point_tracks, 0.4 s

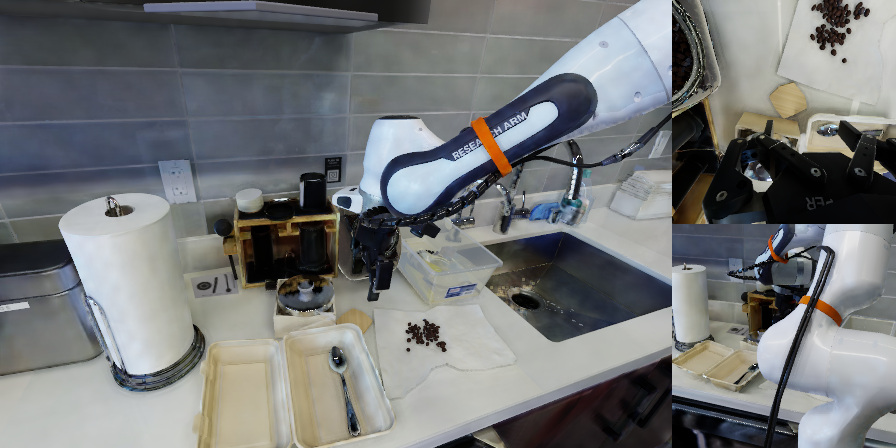R 59 130 684, -13 89 44, 28 45 -84, 88. Camera 550, 3 -89 -46
0: (374.0, 236.1, 0.632)
1: (355.3, 271.3, 0.730)
2: (373.8, 303.1, 0.639)

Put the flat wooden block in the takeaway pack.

0: (375.8, 234.3, 0.670)
1: (349.9, 272.2, 0.752)
2: (382.2, 297.4, 0.675)
